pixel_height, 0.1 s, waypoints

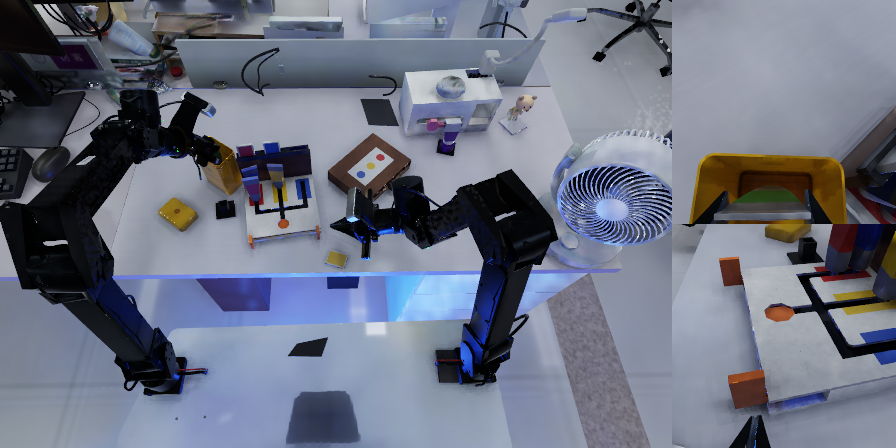R 6 784 422, -94 34 9, 9 0 100, 0. L -276 688 574, 39 72 57, 84 -1 -55, 35. Camera 832, 1 88 48, 100 -1 0

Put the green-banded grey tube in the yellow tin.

R335226047500500500500 L211149129500500501489
